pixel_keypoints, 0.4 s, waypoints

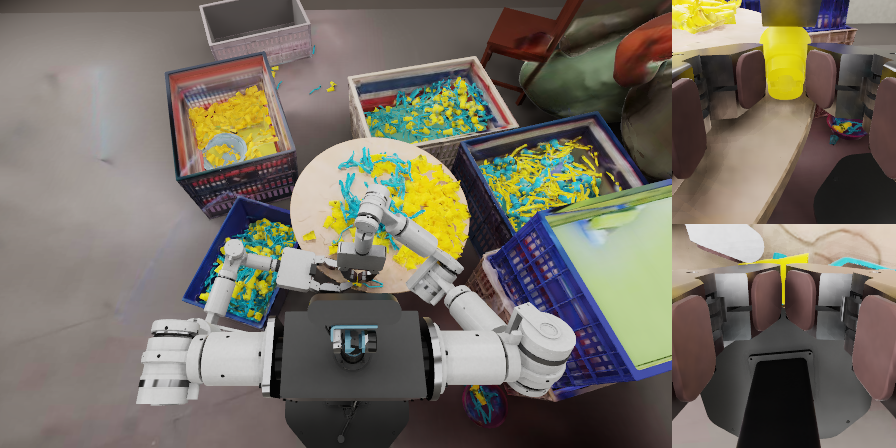R 81 209 1363, 0 47 88, 99 12 -7, 16. L 60 219 1389, 98 20 8, -14 88 -45, 30. Camera 1354, -1 -46 -89

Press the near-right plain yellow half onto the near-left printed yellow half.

R523566503517582502524583503 L485575500514591502516577498
